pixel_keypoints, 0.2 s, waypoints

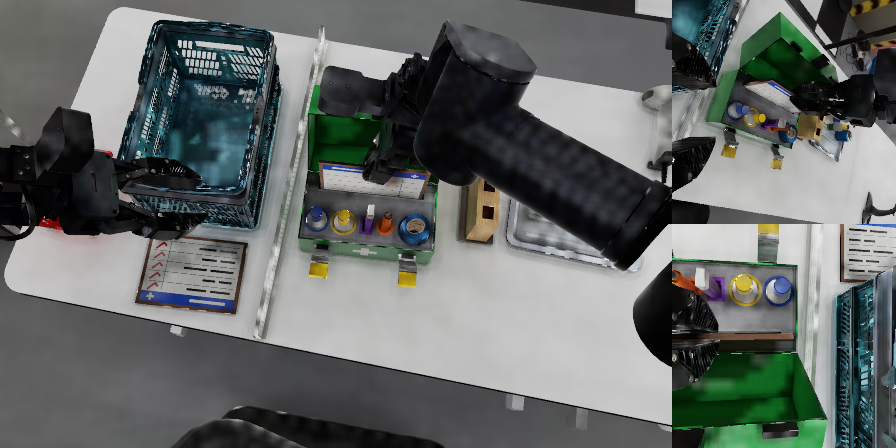R 56 -84 835, -26 29 92, 12 -94 33, 5. L -183 -31 703, 74 4 67, 25 91 -32, 45. Camera 913, 0 -33 -94

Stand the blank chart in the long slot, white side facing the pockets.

R565373516535432514537415512 L263455500363502499354430501
